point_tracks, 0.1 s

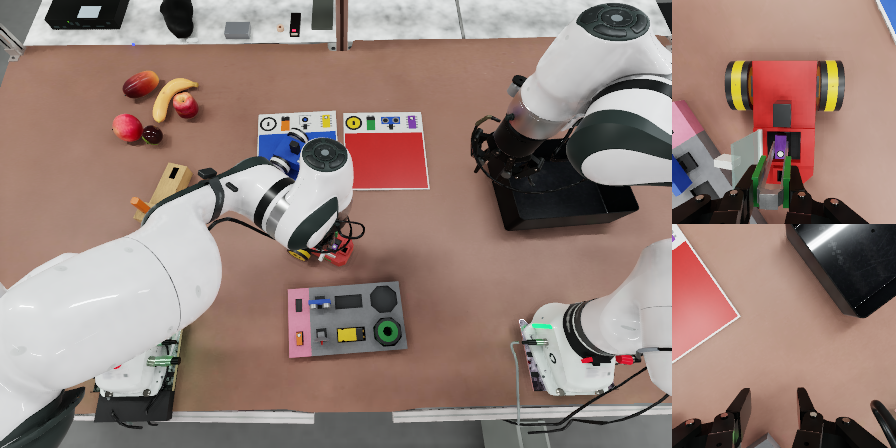R 323 -110 723, 2 35 94, 84 50 -20, 42. L -12 29 844, 1 38 92, 47 -82 33, 28. Camera 936, -2 -36 -93
0: (516.2, 138.6, 0.611)
1: (475.6, 165.0, 0.730)
2: (503.1, 178.8, 0.717)
10: (329.9, 216.4, 0.733)
11: (335.9, 227.8, 0.852)
12: (326.6, 244.2, 0.836)

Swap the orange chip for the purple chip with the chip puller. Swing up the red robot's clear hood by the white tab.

0: (516.2, 138.5, 0.611)
1: (475.7, 165.0, 0.729)
2: (503.0, 178.6, 0.717)
10: (330.1, 214.5, 0.726)
11: (335.4, 227.8, 0.843)
12: (328.1, 240.9, 0.830)
